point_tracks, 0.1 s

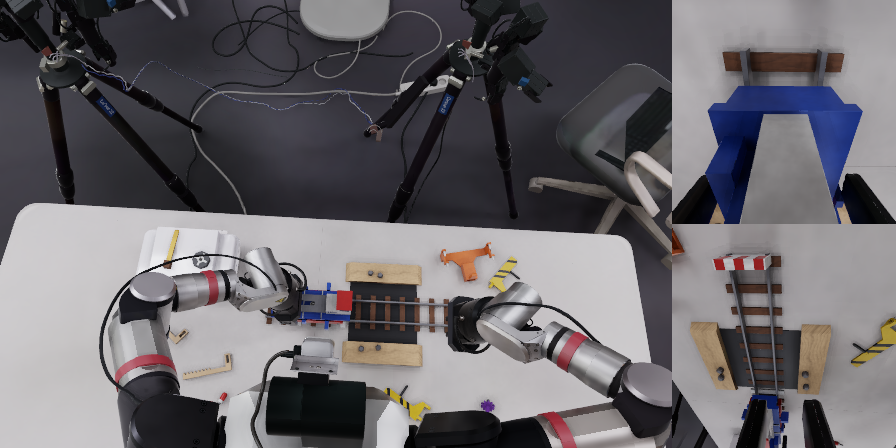R 263 238 1155, -23 28 93, -7 95 -30, 23. L -107 207 1304, 18 37 91, 5 -93 37, 86. Camera 1358, -1 -37 -93
0: (475.6, 321.7, 1.043)
1: (450.1, 317.5, 1.162)
2: (450.1, 336.4, 1.148)
10: (282.4, 292.0, 1.194)
11: (296.7, 283.6, 1.323)
12: (293.3, 323.8, 1.284)

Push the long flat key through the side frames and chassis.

0: (475.7, 321.7, 1.043)
1: (450.2, 317.3, 1.162)
2: (450.1, 336.6, 1.148)
10: (279.8, 289.7, 1.176)
11: (294.5, 281.2, 1.305)
12: (291.1, 322.2, 1.265)
